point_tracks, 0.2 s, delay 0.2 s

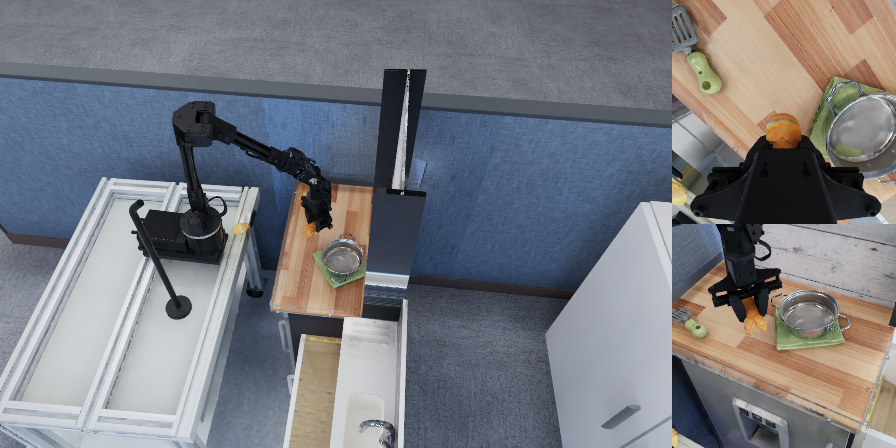R -47 -3 1221, 0 63 78, 69 57 -46, 20. Camera 1028, 0 -62 -78
0: (314.9, 188.9, 1.127)
1: (310.8, 218.2, 1.230)
2: (322.1, 227.7, 1.211)

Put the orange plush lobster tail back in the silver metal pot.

0: (329.3, 201.8, 1.106)
1: (326.4, 233.0, 1.204)
2: (333.0, 237.3, 1.196)
